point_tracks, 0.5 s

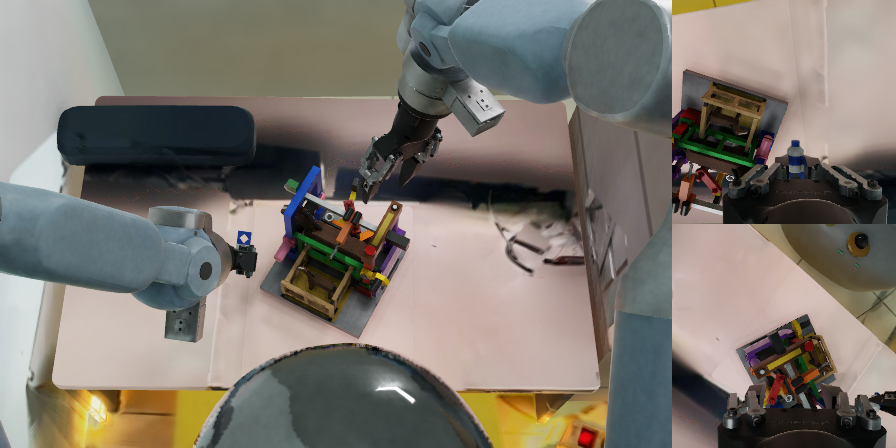R 64 -44 1119, -22 57 79, -78 38 -49, 61. L -130 41 1179, 14 -1 99, -98 -13 14, 17. Camera 1215, 0 -43 -90
0: (411.6, 130.3, 1.023)
1: (407.3, 179.1, 1.139)
2: (361.0, 201.4, 1.099)
10: (217.0, 257.8, 1.060)
11: (228.5, 252.1, 1.181)
12: (254.7, 255.8, 1.176)

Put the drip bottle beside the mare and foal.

0: (476.2, 127.5, 1.032)
1: (478.2, 175.9, 1.155)
2: (400.0, 192.1, 1.103)
10: (262.2, 285.7, 1.057)
11: (284.2, 264.6, 1.174)
12: (297.6, 269.3, 1.170)
